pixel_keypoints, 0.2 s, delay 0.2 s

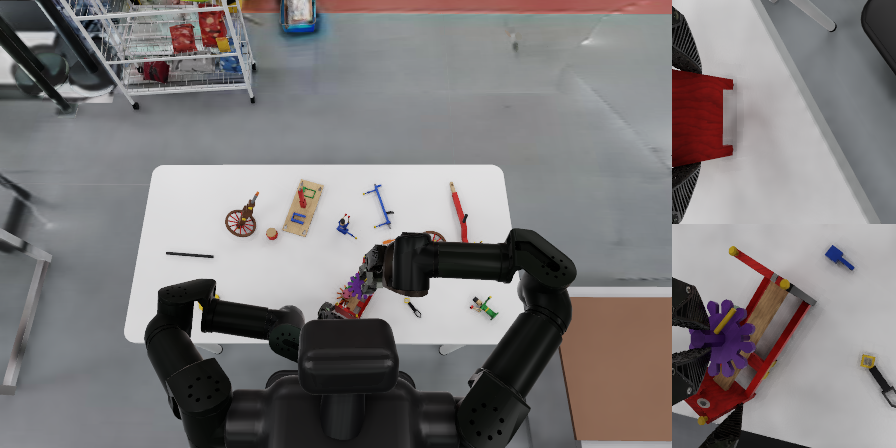R 73 163 1236, -24 38 89, 7 92 -37, 16. L 33 262 1305, 26 -8 96, -86 -48 20, 74. Camera 1346, -1 -37 -93

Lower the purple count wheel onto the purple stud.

R540571506526583503526594508 L501651500504626497519641503
